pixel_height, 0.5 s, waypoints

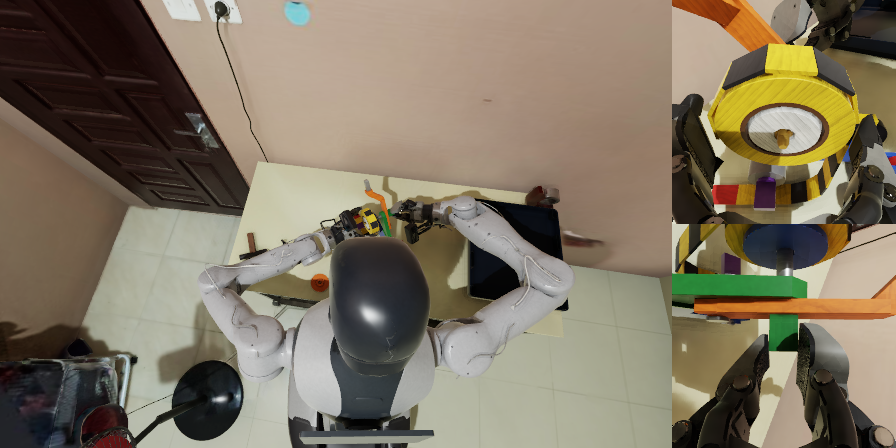R 203 1056 432, -88 44 19, -28 -79 54, 21. L 112 1064 396, 89 4 45, 44 11 -89, 101. Camera 1227, -1 94 34, 100 1 0

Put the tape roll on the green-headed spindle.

R393212171500500500479 L371221162500500500460
